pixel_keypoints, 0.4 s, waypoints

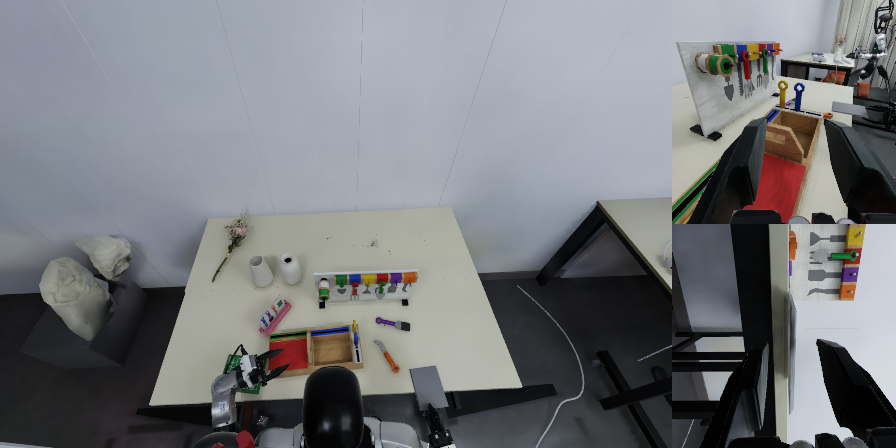R 290 571 915, -22 -73 65, -3 -66 -75, 33. L -154 391 860, 90 -37 24, 44 66 -61, 41. Camera 1076, -3 -65 -76

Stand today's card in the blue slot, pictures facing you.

R606831519587764512591760520 L408731500452717496444684502
